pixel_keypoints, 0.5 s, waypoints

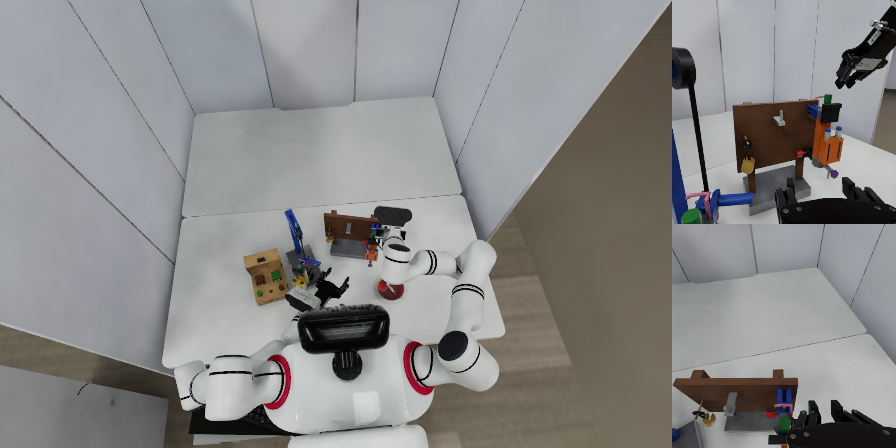R 169 19 1159, 9 -20 98, 99 11 -7, 19. L 4 170 1196, 49 -56 66, 86 41 -29, 59. Camera 1326, -2 -50 -87

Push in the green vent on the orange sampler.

R543528504537510503547512503 L467632489498604496474586498
